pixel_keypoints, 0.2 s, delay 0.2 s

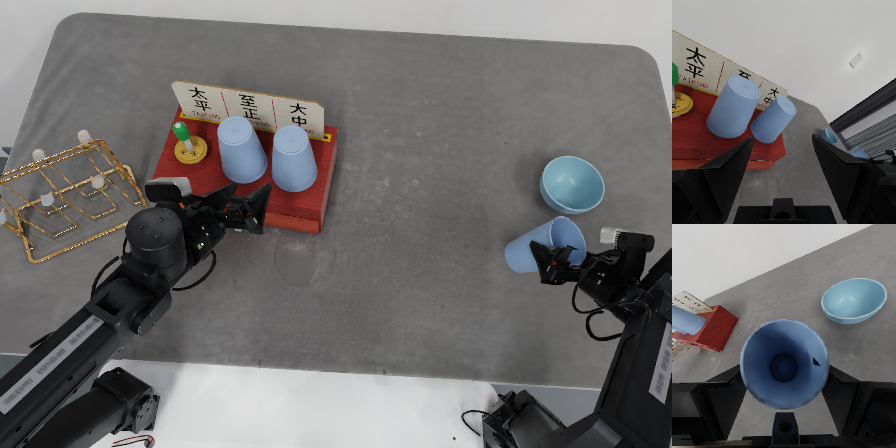R 356 41 787, -37 -46 81, 89 8 45, 75. L -133 -52 723, 52 -63 58, 77 5 -64, 77. Camera 876, 2 -38 -92

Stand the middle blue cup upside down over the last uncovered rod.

R744589492670514470693524479 L365552509440465459413471495
